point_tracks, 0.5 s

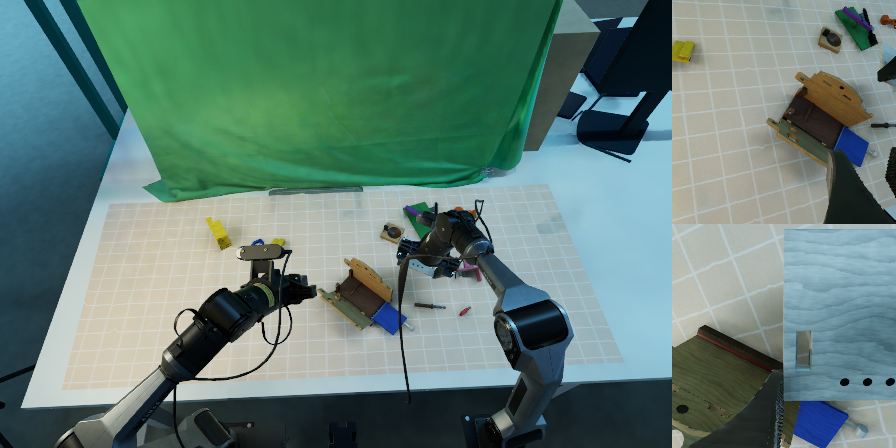R 204 105 1026, -17 47 87, 94 35 0, 88. L -79 111 807, 36 -10 93, 93 -4 -37, 26. Camera 1027, -2 -56 -83
0: (437.0, 245.8, 0.922)
1: (398.0, 258.6, 1.026)
2: (438.7, 273.9, 1.026)
10: (263.1, 297.4, 0.695)
11: (306.2, 281.3, 0.798)
12: (284.9, 281.0, 0.815)

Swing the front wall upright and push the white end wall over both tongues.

0: (426.8, 246.1, 0.876)
1: (386.5, 254.8, 0.974)
2: (408.5, 271.4, 0.980)
10: (287.0, 301.2, 0.693)
11: (333.4, 283.0, 0.787)
12: (313.0, 283.5, 0.809)
